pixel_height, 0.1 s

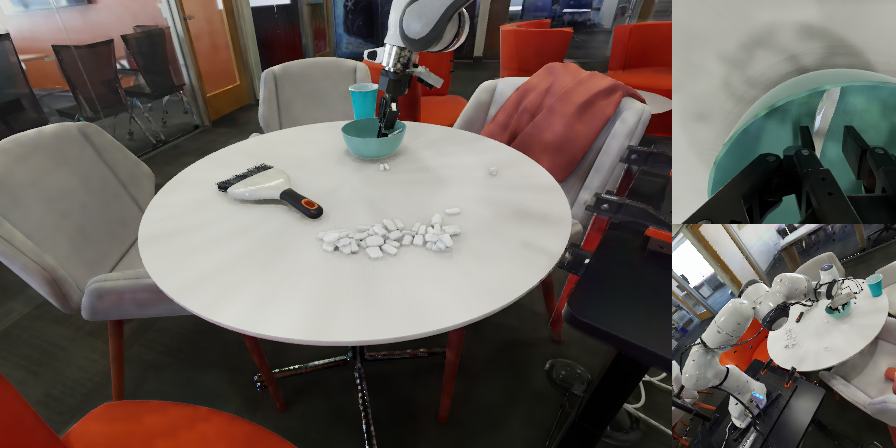R 103 329 912, -21 98 -3, 5 -2 -100, 28. Camera 371, -4 55 83, 100 7 0

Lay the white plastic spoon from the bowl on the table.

R382139033502500500501
